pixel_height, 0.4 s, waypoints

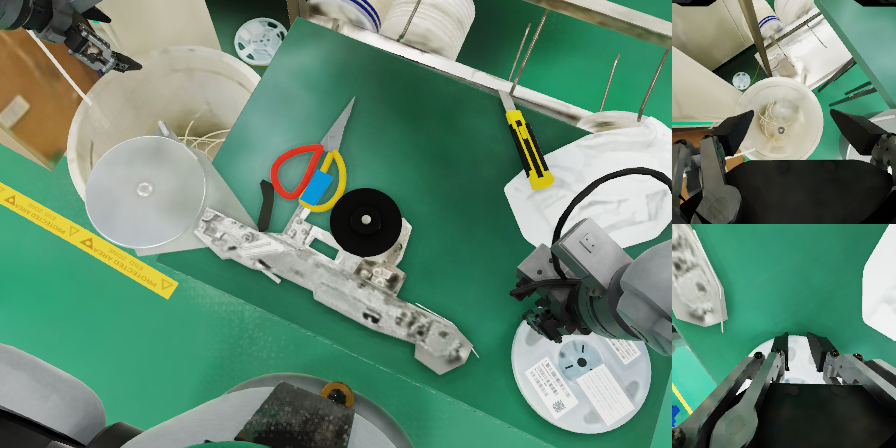R 268 766 117, -9 99 11, 75 0 66, 26. L -313 715 505, 41 87 28, 56 0 -83, 98. Camera 780, 0 95 30, 100 0 0

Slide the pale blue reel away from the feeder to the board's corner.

R532305030499500500501 L137050065500496500501
